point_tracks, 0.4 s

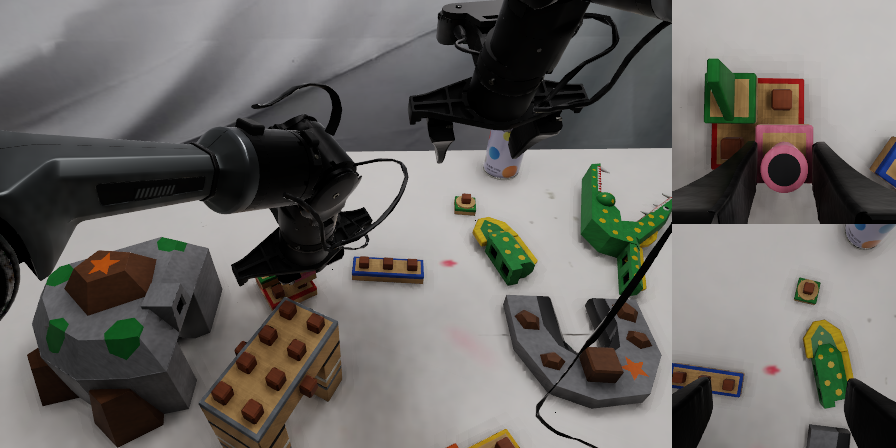R 156 -86 492, 5 43 90, 100 -6 -2, 75. L -44 54 558, -12 46 88, 87 -38 31, 30. Camera 471, -5 -73 -68
0: (511.2, 63.7, 0.384)
1: (434.4, 149.1, 0.493)
2: (521.2, 143.4, 0.491)
10: (307.1, 223.4, 0.452)
11: (318.8, 259.2, 0.566)
12: (282.7, 275.7, 0.550)

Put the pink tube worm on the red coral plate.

0: (511.4, 63.7, 0.384)
1: (434.1, 149.1, 0.493)
2: (521.7, 143.5, 0.491)
10: (307.2, 228.1, 0.455)
11: (314.7, 264.9, 0.567)
12: (286.9, 277.5, 0.555)
